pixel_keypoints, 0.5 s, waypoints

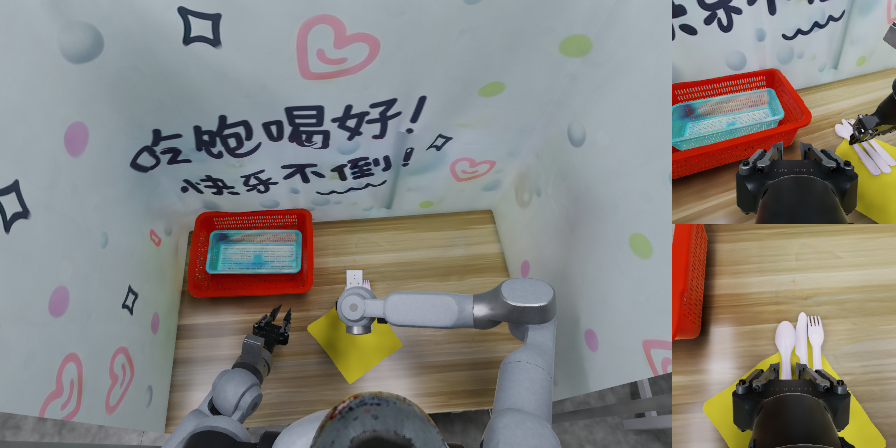R 45 237 1273, 0 17 99, 100 0 0, 23. L -135 225 1155, 24 -43 87, 96 26 -13, 25. Camera 1257, 0 -46 -89

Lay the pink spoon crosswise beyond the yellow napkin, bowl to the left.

R517622503510621503522621503 L433671500456629500443623499
